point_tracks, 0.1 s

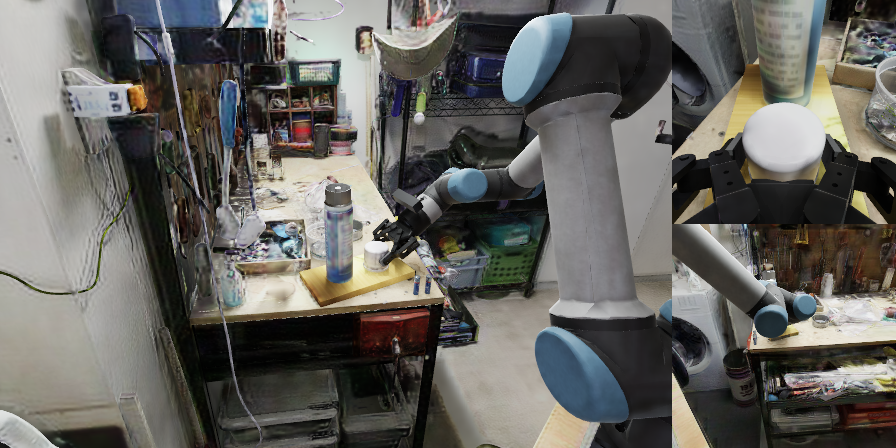R 106 78 990, -74 67 -8, -44 -39 81, 62. Camera 560, -1 -90 -44
0: (410.9, 223.2, 1.000)
1: (385.9, 261.8, 0.957)
2: (369.1, 247.4, 1.023)

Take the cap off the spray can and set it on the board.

0: (410.8, 223.9, 1.001)
1: (381.5, 258.8, 0.974)
2: (372.9, 251.5, 1.008)
